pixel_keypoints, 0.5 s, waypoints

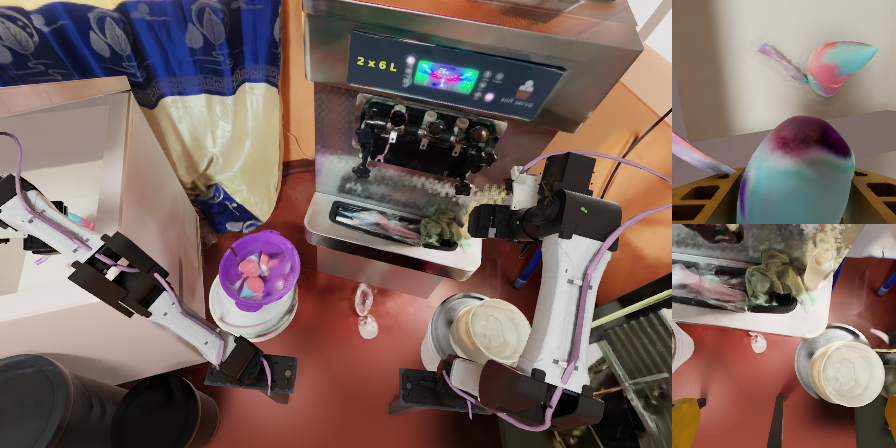R 336 6 686, 4 5 100, 99 10 -4, 94. L -637 24 779, -37 26 89, -17 -96 21, 46. Camera 890, 2 -53 -85

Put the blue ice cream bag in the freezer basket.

R697500500 L217524650240534629240546641
